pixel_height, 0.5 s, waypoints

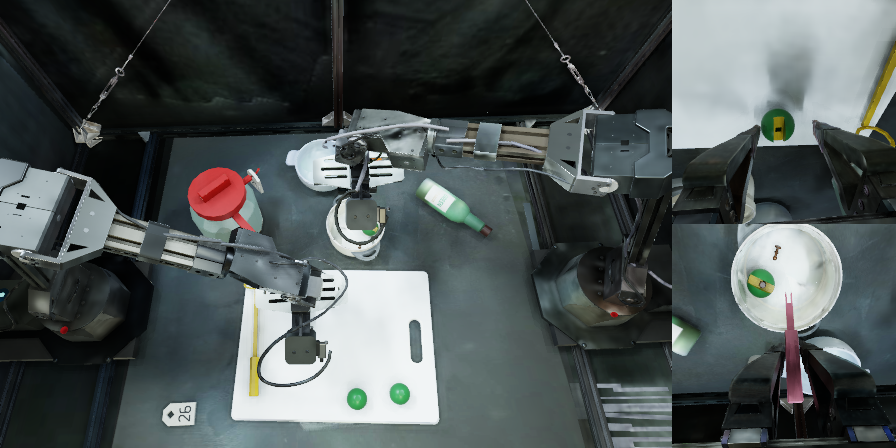R 28 690 407, -1 100 10, -100 0 -4, 13. L -65 767 228, -3 99 16, -100 -2 -6, 48. Camera 811, -1 90 44, 100 1 0

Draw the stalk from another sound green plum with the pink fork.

R363183148482513500487 L316319067479463481501
